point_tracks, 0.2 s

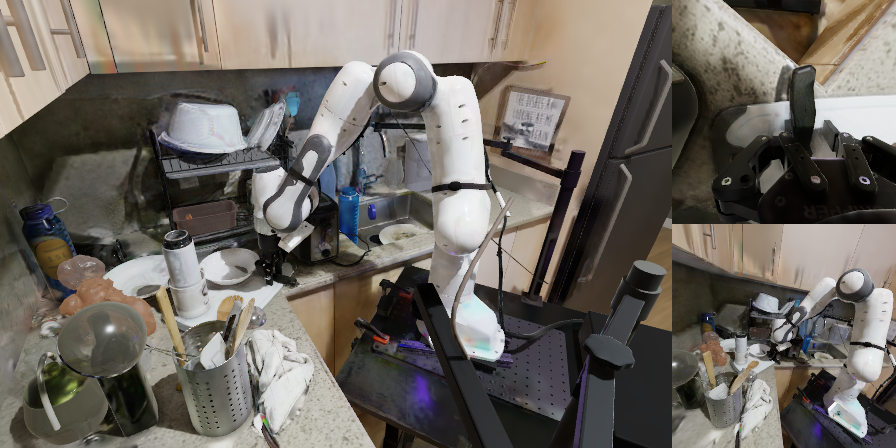R -188 164 1068, -1 90 44, -43 40 -81, 44. Camera 818, 0 -89 -46
0: (271.5, 243.4, 1.015)
1: (280.3, 272.3, 1.094)
2: (268.3, 283.3, 1.041)

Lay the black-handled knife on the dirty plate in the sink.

0: (272.7, 242.4, 1.017)
1: (278.0, 274.3, 1.082)
2: (273.7, 278.5, 1.062)
